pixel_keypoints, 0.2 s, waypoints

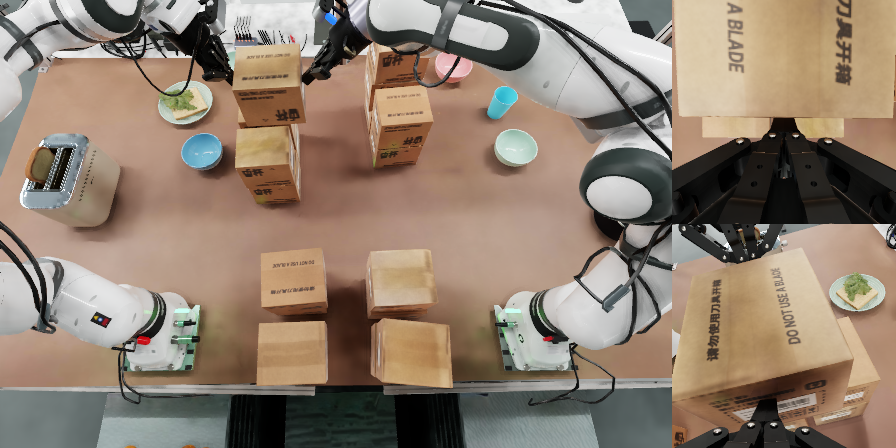R -66 -336 776, -67 32 67, 12 -84 52, 0. L -236 -331 778, 40 33 86, 5 92 -38, 1. Camera 1025, -1 -36 -93

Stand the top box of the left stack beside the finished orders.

R516244461480304469481295470 L376238465414303472414296468
